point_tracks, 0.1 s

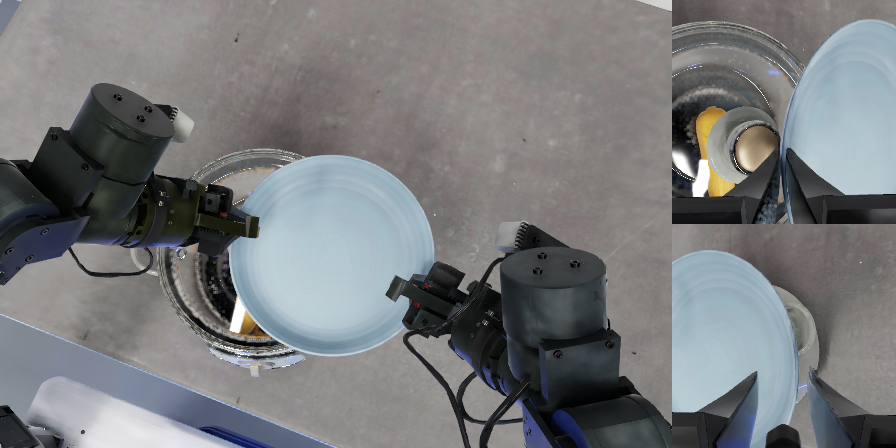R 86 61 550, -33 -26 91, 81 42 41, 29. L -91 -2 584, 56 6 83, 81 16 -56, 4. Camera 806, 0 -26 -97
0: (505.7, 349.1, 0.441)
1: (409.2, 280.1, 0.540)
2: (449.2, 300.4, 0.560)
10: (140.8, 213.2, 0.485)
11: (251.5, 224.3, 0.578)
12: (233.8, 220.4, 0.591)

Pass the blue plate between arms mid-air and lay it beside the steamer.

0: (522.1, 362.0, 0.423)
1: (419.6, 288.3, 0.522)
2: (461.6, 309.4, 0.542)
10: (140.6, 213.4, 0.485)
11: (250.1, 224.1, 0.579)
12: (235.2, 220.8, 0.590)
